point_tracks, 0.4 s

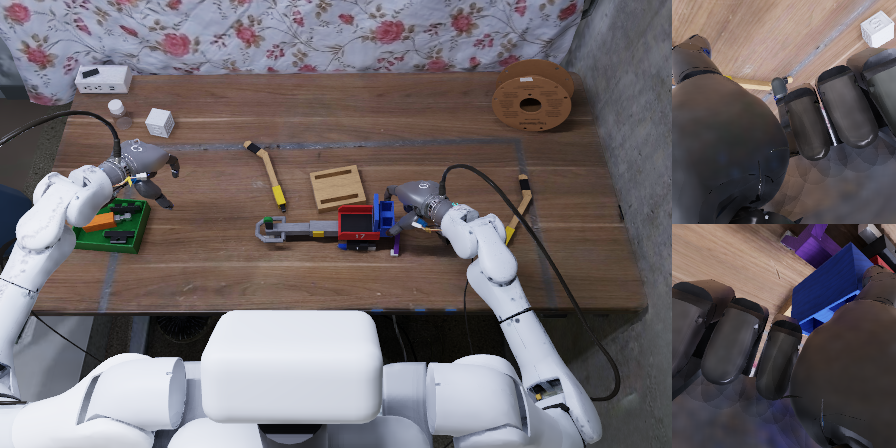R 131 -13 1320, -25 46 85, -3 88 -48, 67, tips -63 -125 237, -62 -207 237, -23 -145 131, -4 -146 130, 13 -153 123. L -358 -71 1221, 0 50 87, -1 -87 50, 64, tips -68 136 220, -70 214 218, -29 158 121, -10 158 117, 5 162 110. Camera 1252, 0 -50 -87
0: (412.1, 191.6, 1.218)
1: (392.8, 202.0, 1.341)
2: (393.5, 234.8, 1.300)
3: (-0.063, -0.125, 0.237)
4: (-0.062, -0.207, 0.237)
5: (-0.023, -0.145, 0.131)
6: (-0.004, -0.146, 0.130)
7: (0.013, -0.153, 0.123)
10: (151.9, 156.8, 1.117)
11: (170.1, 174.2, 1.242)
12: (164.7, 207.5, 1.200)
13: (-0.068, 0.136, 0.220)
14: (-0.070, 0.214, 0.218)
15: (-0.029, 0.158, 0.121)
16: (-0.010, 0.158, 0.117)
17: (0.005, 0.162, 0.110)

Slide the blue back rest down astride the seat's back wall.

0: (420.1, 184.1, 1.191)
1: (400.0, 191.3, 1.320)
2: (402.2, 233.3, 1.268)
3: (-0.067, -0.113, 0.235)
4: (-0.066, -0.216, 0.236)
10: (151.9, 156.9, 1.117)
11: (170.1, 174.3, 1.242)
12: (164.7, 207.5, 1.200)
13: (-0.069, 0.136, 0.220)
